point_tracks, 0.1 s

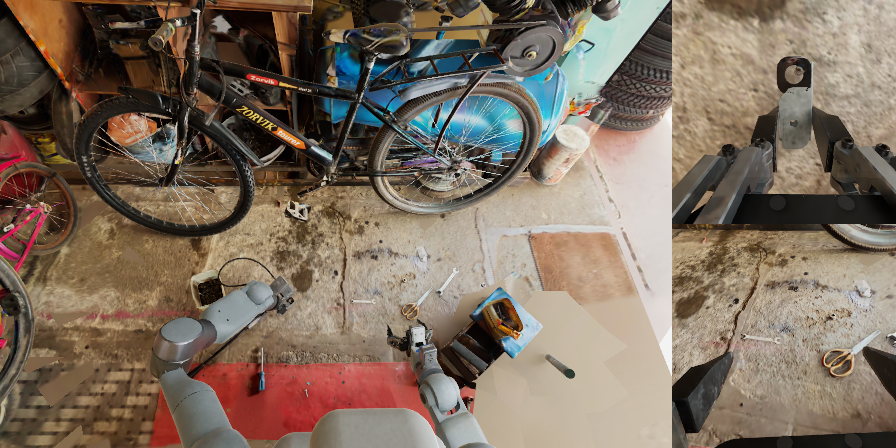R 220 326 1306, -18 -41 90, 98 -15 13, 101. L -196 314 1503, 16 30 94, 69 65 -32, 25. Camera 1521, 2 -49 -87
0: (415.4, 347.4, 1.199)
1: (384.8, 325.7, 1.298)
2: (419.9, 319.2, 1.314)
10: (274.9, 302.7, 1.390)
11: (288.4, 310.5, 1.495)
12: (280.8, 302.0, 1.510)

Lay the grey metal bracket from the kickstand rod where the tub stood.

10: (282.8, 309.4, 1.379)
11: (293.9, 314.6, 1.488)
12: (290.5, 310.8, 1.495)
